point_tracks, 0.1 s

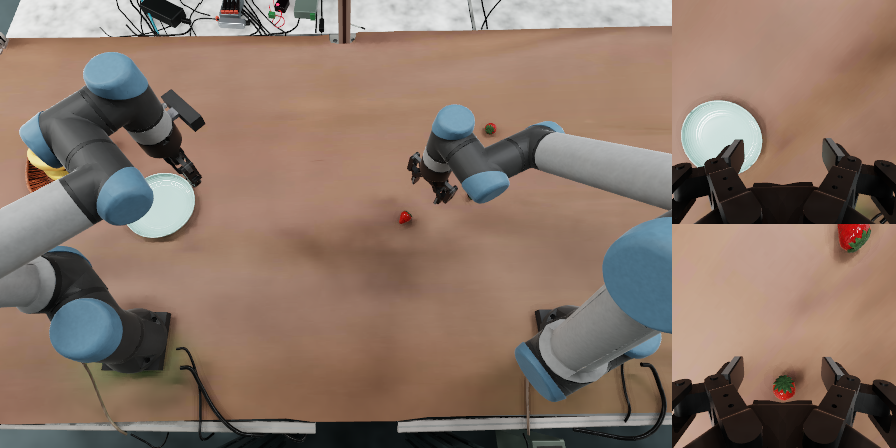R 237 -89 1046, 2 38 92, 66 69 -30, 70. L -328 -115 865, 2 38 93, 72 63 -27, 70. Camera 1033, -2 -37 -93
0: (436.3, 166.1, 0.935)
1: (414.2, 178.5, 1.059)
2: (439.1, 201.4, 1.032)
10: (160.5, 138.9, 0.754)
11: (197.1, 183.4, 0.853)
12: (171.4, 158.5, 0.877)

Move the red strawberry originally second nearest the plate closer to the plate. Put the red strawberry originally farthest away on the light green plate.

0: (455.8, 143.9, 0.945)
1: (432.0, 158.0, 1.070)
2: (456.4, 180.9, 1.043)
10: (224.0, 150.1, 0.786)
11: (252.0, 192.0, 0.885)
12: (226.1, 167.4, 0.910)
